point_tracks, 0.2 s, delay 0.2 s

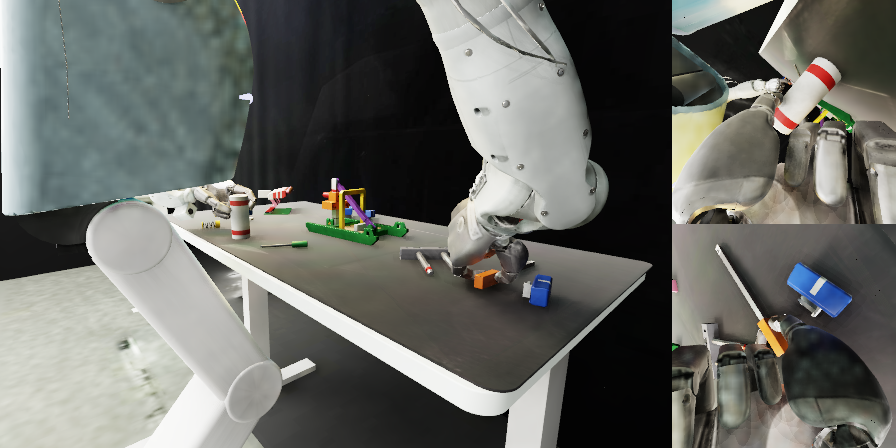R 248 85 556, 56 57 60, 65 15 -74, 12, tips -33 -86 198, -30 -102 197, -18 -75 101, 2 -78 93, 20 -85 82. L -241 -35 859, 55 62 -56, 77 -12 63, 41, tips -49 76 197, -50 128 199, -21 77 100, 0 79 94, 18 86 83. Camera 200, 0 -98 -19
0: (466.6, 236.1, 0.484)
1: (482.0, 275.1, 0.568)
2: (501.7, 280.4, 0.544)
3: (-0.033, -0.086, 0.198)
4: (-0.030, -0.102, 0.197)
5: (-0.018, -0.075, 0.101)
6: (0.002, -0.078, 0.093)
7: (0.020, -0.085, 0.082)
10: (220.1, 182.8, 0.927)
11: (249.5, 208.4, 0.878)
12: (225.8, 210.8, 0.840)
13: (-0.049, 0.076, 0.197)
14: (-0.050, 0.128, 0.199)
15: (-0.021, 0.077, 0.100)
16: (0.000, 0.079, 0.094)
17: (0.018, 0.086, 0.083)

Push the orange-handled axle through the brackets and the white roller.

0: (453.6, 220.5, 0.484)
1: (474.4, 262.7, 0.564)
2: (486.4, 265.6, 0.549)
6: (0.002, -0.078, 0.094)
10: (220.4, 170.0, 0.922)
11: (242.2, 195.7, 0.861)
12: (234.5, 196.3, 0.848)
